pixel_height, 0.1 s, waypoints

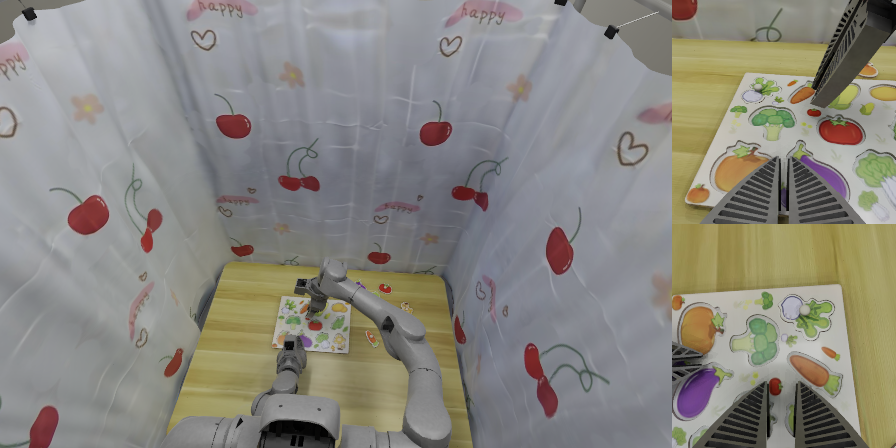R -103 1234 626, -28 96 2, 13 1 99, 26. L -150 1255 523, -2 65 76, 100 1 2, 7. Camera 1277, 0 74 67, 100 0 0

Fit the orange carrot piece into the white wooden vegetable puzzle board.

R325315051500484481502 L296339023499500499493
